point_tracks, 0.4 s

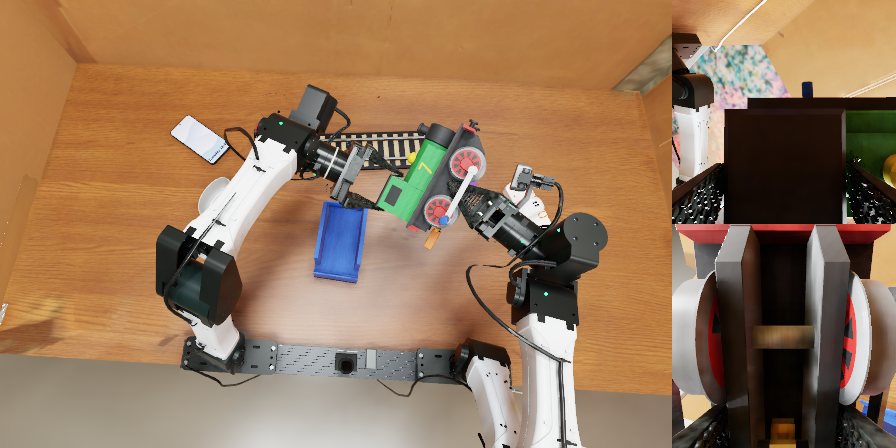R 201 -59 625, -73 -64 25, 39 -8 92, 44. L 90 -61 669, 91 40 12, 42 -87 -25, 62. Camera 901, 1 -31 -95
0: (519.2, 235.1, 0.594)
1: (455.7, 188.0, 0.596)
2: (459.3, 188.2, 0.654)
10: (325.1, 160.7, 0.655)
11: (397.4, 168.5, 0.659)
12: (376.4, 209.9, 0.679)

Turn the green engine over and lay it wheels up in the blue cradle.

0: (519.0, 235.9, 0.597)
1: (456.5, 188.6, 0.605)
2: (459.1, 189.0, 0.649)
10: (325.6, 159.6, 0.654)
11: (402.4, 159.3, 0.654)
12: (372.7, 216.9, 0.683)
